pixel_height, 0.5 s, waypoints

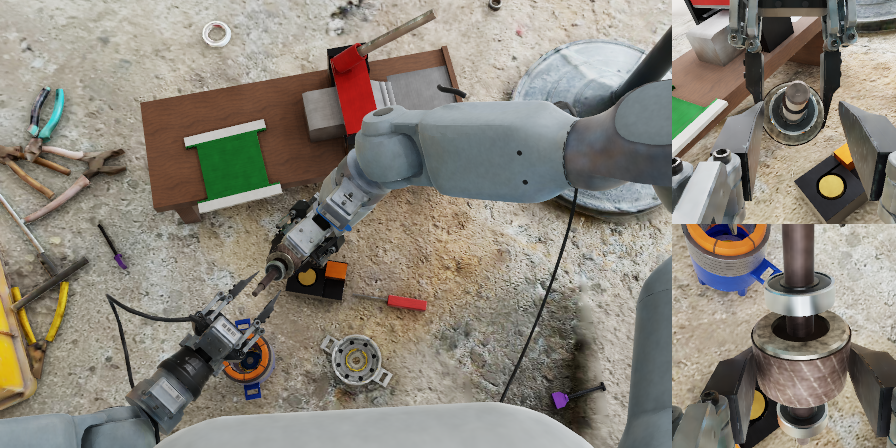R -81 1013 252, -52 80 -30, -73 -24 64, 47. L -104 967 202, 58 28 77, 73 23 -64, 41. Camera 1197, 0 96 29, 100 0 0

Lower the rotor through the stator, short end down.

R283260185500500500457 L272278227500500501499
